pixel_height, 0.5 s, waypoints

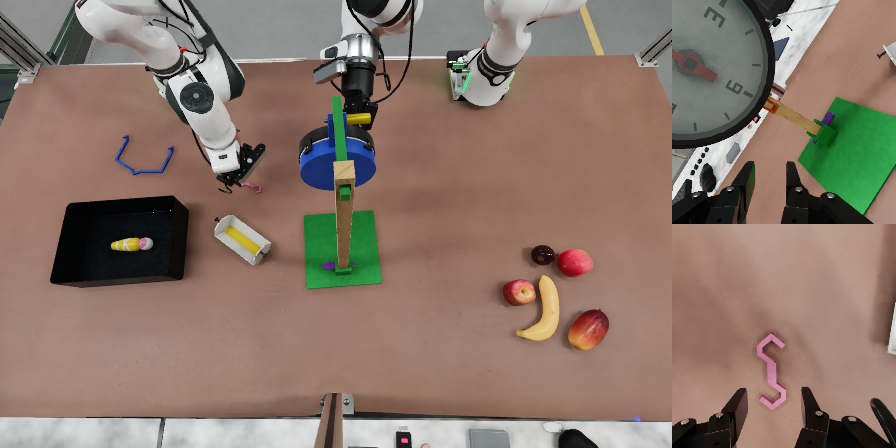R -305 879 468, -2 100 -1, -51 -2 -86, 49. L 34 648 425, -5 46 -89, -54 74 41, 29. Camera 939, -1 94 33, 100 2 0

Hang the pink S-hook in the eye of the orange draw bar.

R246177060502501499501 L354145292500500499499
